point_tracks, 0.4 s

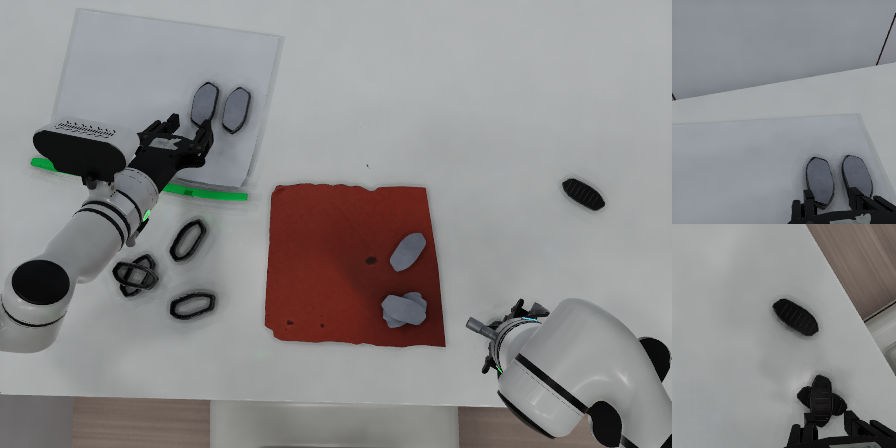R 198 131 769, 14 9 99, -47 88 -1, 30. L -190 -124 845, 25 -60 76, 97 20 -16, 37. Camera 843, -14 -9 -99
0: (518.7, 346.3, 0.650)
1: (515.0, 317.3, 0.769)
2: (494.8, 355.5, 0.768)
10: (144.3, 178.4, 0.753)
11: (209.0, 131.6, 0.840)
12: (167.4, 123.8, 0.849)

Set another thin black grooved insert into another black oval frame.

0: (519.1, 346.3, 0.650)
1: (515.5, 316.8, 0.769)
2: (494.9, 356.0, 0.768)
10: (140.1, 181.2, 0.746)
11: (204.8, 133.3, 0.833)
12: (163.8, 125.8, 0.842)
